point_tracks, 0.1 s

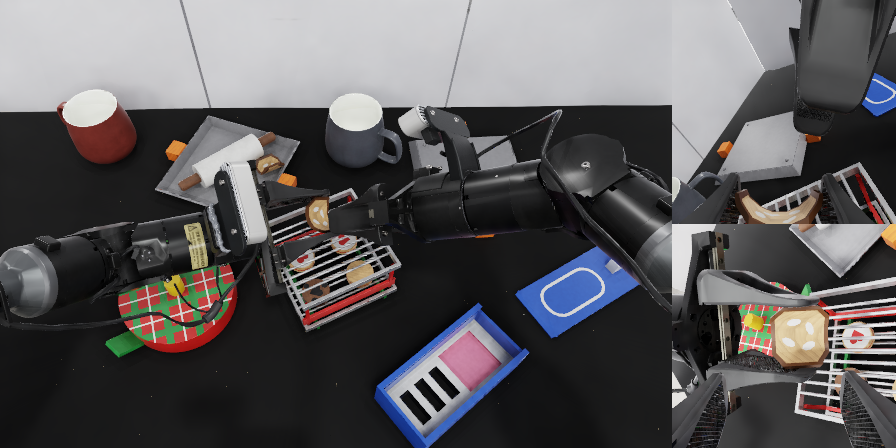R 24 -6 533, -79 10 61, 61 -3 79, 57. L -15 -10 569, 91 -20 36, 26 96 -13, 41. Camera 628, 0 -56 -83
0: (468.8, 203.7, 0.460)
1: (336.4, 219.2, 0.502)
2: (379.1, 217.3, 0.564)
10: (213.8, 237.8, 0.526)
11: (329.3, 241.7, 0.565)
12: (315.3, 189.1, 0.573)

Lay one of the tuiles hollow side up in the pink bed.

0: (468.8, 203.8, 0.460)
1: (336.0, 219.3, 0.502)
2: (379.4, 217.3, 0.564)
10: (209.6, 241.1, 0.514)
11: (328.7, 252.4, 0.548)
12: (319.7, 197.9, 0.553)
